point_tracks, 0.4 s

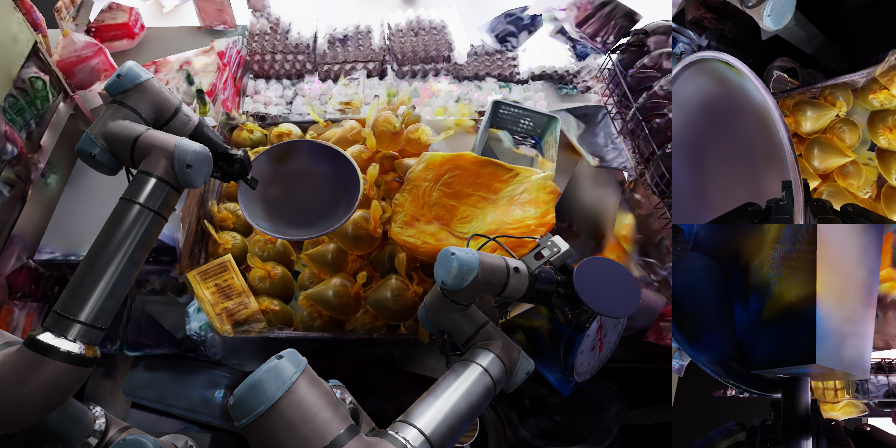R 494 138 805, 95 20 22, 6 -86 51, 24. L -187 -88 914, 59 53 61, -78 17 61, 8. Camera 1075, -5 -51 -86
0: (539.7, 285.2, 0.779)
1: (595.3, 306.6, 0.794)
2: (589.5, 284.9, 0.817)
10: (207.7, 148.7, 0.841)
11: (246.4, 185.1, 0.922)
12: (254.7, 182.1, 0.905)

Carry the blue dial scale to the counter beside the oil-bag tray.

0: (533.4, 290.1, 0.813)
1: (585.2, 304.6, 0.835)
2: (582.8, 295.2, 0.845)
10: (207.8, 148.7, 0.841)
11: (247.7, 184.6, 0.920)
12: (253.6, 182.5, 0.908)
